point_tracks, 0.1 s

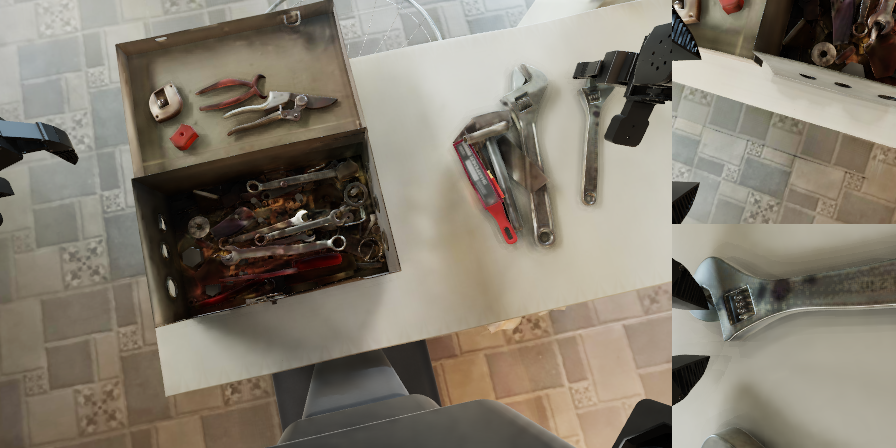R 526 -312 790, 7 -33 94, -99 -14 2, 37. L -429 -74 569, 0 13 99, -88 47 -6, 93. Camera 772, 0 -14 -99
0: (627.9, 70.8, 0.677)
1: (604.2, 75.0, 0.790)
2: (576.4, 71.5, 0.791)
10: (-28.2, 147.5, 0.450)
11: (12.3, 191.9, 0.565)
12: (83.0, 156.9, 0.572)

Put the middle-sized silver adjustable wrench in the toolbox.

0: (631.0, 70.3, 0.671)
1: (605.9, 75.8, 0.784)
2: (578.2, 72.2, 0.785)
10: (-28.3, 147.5, 0.450)
11: (12.7, 191.8, 0.565)
12: (82.8, 157.0, 0.572)
